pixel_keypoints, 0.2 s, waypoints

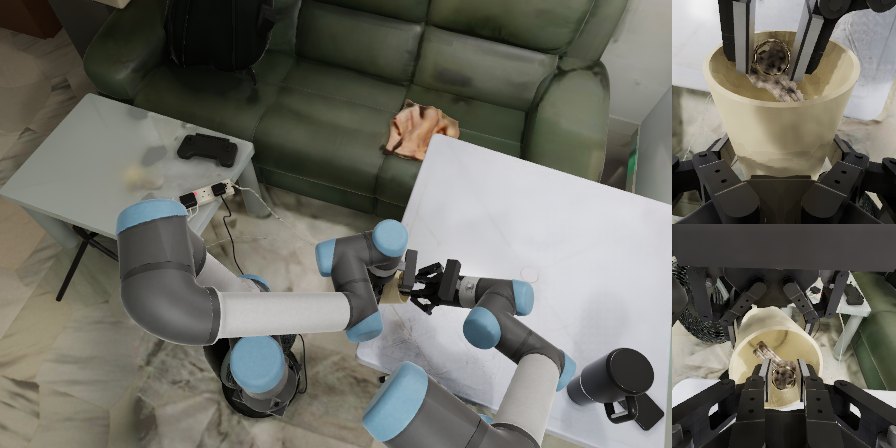R 179 154 1292, -78 -2 62, 32 -87 37, 23. L 99 160 1323, -6 47 88, -17 87 -47, 79. Camera 1645, 0 -47 -88

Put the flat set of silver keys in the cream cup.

R612600502567600504570584500 L544566500536612505540575495
